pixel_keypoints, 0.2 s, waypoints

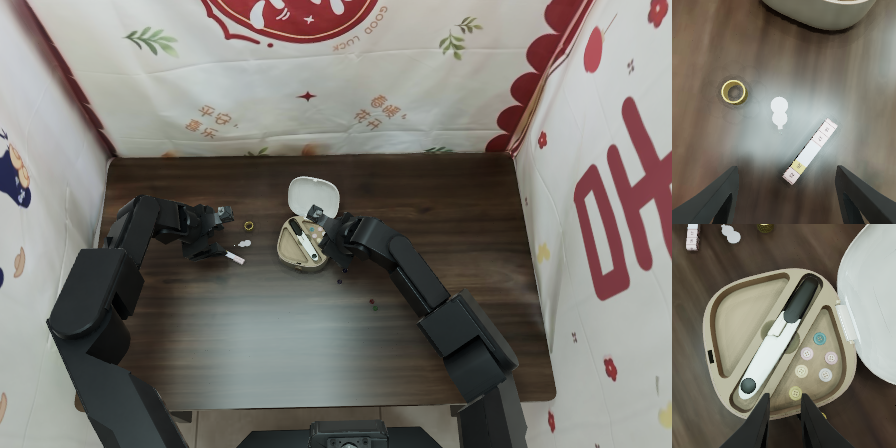R -24 40 1265, -51 8 85, 48 -80 36, 19. L -257 36 1288, 49 26 83, 20 90 -40, 59. Camera 1254, 1 -40 -91

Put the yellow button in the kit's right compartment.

R531506505496533501503506503 L347504500387551499383499501
